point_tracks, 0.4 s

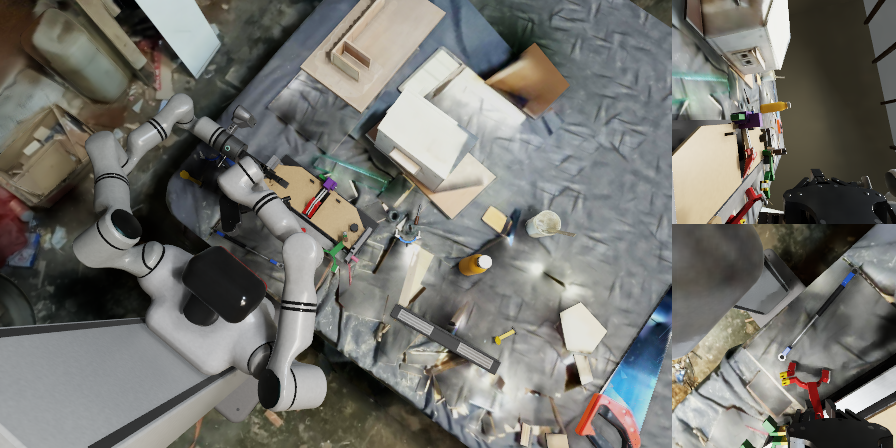R -139 17 1218, 16 37 92, -22 -89 40, 24. L -132 -103 1152, 82 57 1, 0 1 -100, 0. Camera 1321, 0 -17 -98
0: (271.9, 213.1, 1.109)
1: (286.3, 237.6, 1.210)
2: (283.5, 223.2, 1.227)
10: (246.4, 157.5, 1.151)
11: (284.3, 183.9, 1.142)
12: (285.2, 184.5, 1.162)

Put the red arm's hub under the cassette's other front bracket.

0: (272.2, 213.7, 1.122)
1: (287.0, 238.1, 1.222)
2: (283.9, 224.2, 1.240)
10: (246.4, 157.6, 1.151)
11: (284.3, 184.0, 1.142)
12: (285.2, 184.6, 1.162)
